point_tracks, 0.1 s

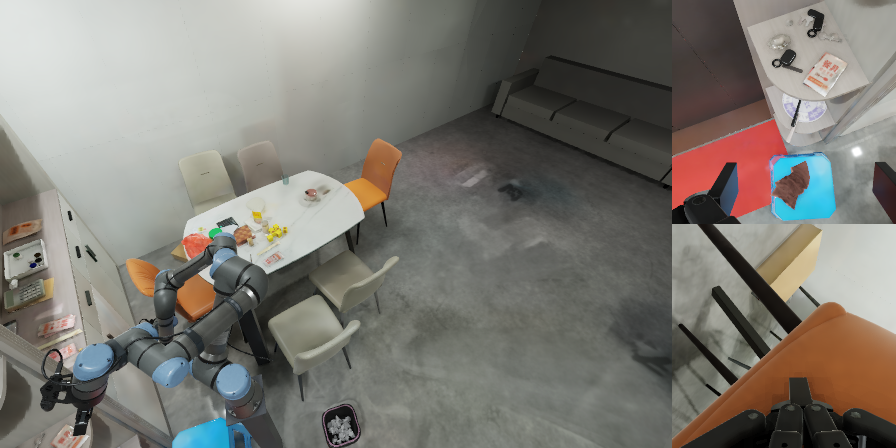R -1186 583 2288, -10 -40 91, -59 -72 -38, 0. L -730 551 927, -47 73 50, -27 -66 70, 88. Camera 1470, 0 -71 -70
0: (164.5, 316.0, 2.179)
1: (172.1, 305.9, 2.292)
2: (170.0, 304.1, 2.285)
10: (88.8, 394.4, 0.867)
11: (90.3, 394.1, 0.965)
12: (80.1, 433.9, 0.890)

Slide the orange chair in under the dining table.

0: (167.3, 314.3, 2.189)
1: (174.9, 304.3, 2.303)
2: (172.7, 302.5, 2.295)
